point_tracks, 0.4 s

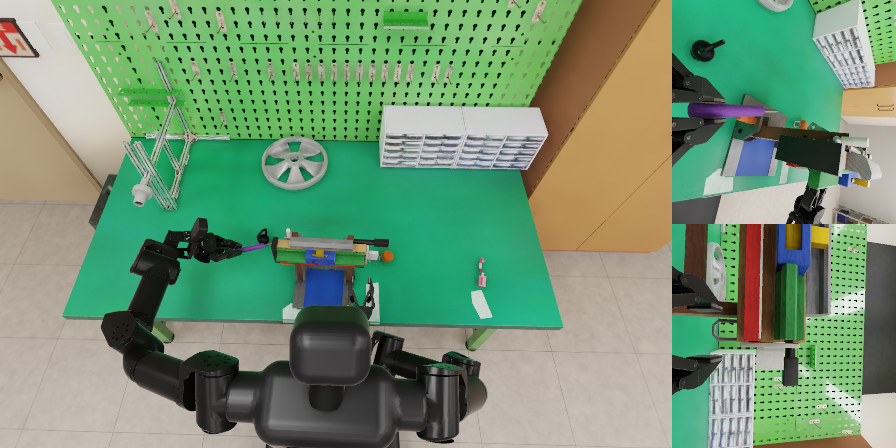R 83 186 1366, 2 -96 29, 100 2 -3, 47. L -332 87 1397, 84 8 54, 25 81 -52, 16. Camera 1428, 0 -54 -84
0: (360.8, 317.1, 1.332)
1: (350.9, 279.9, 1.367)
2: (371.2, 280.3, 1.365)
10: (202.4, 247.8, 1.333)
11: (239.0, 254.1, 1.388)
12: (237.6, 245.2, 1.407)

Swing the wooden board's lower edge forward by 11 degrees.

0: (357.5, 317.9, 1.339)
1: (349.3, 280.6, 1.376)
2: (369.1, 281.8, 1.373)
10: (209.4, 239.7, 1.331)
11: (245.2, 248.9, 1.380)
12: (245.4, 243.7, 1.391)
